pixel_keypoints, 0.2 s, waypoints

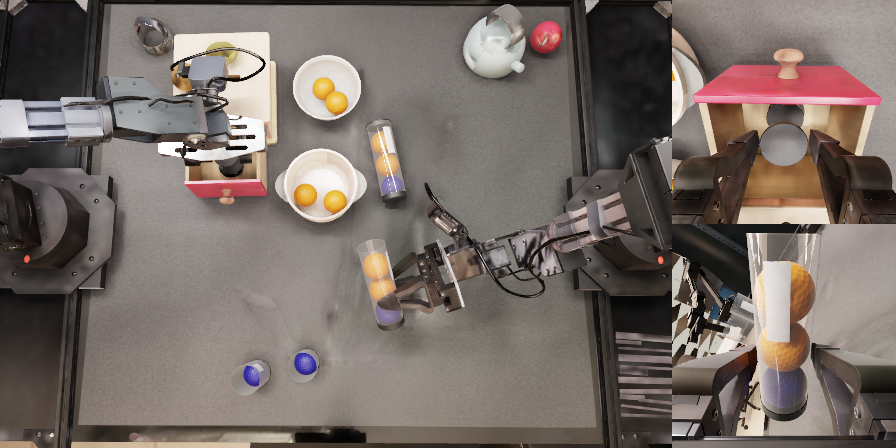R 70 105 844, -95 30 11, -1 -37 93, 41. L -173 -108 896, 0 4 100, -100 4 0, 44. Camera 943, 0 -18 -98

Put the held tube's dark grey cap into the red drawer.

R627574508549607522548604479 L376383519385404517398403517
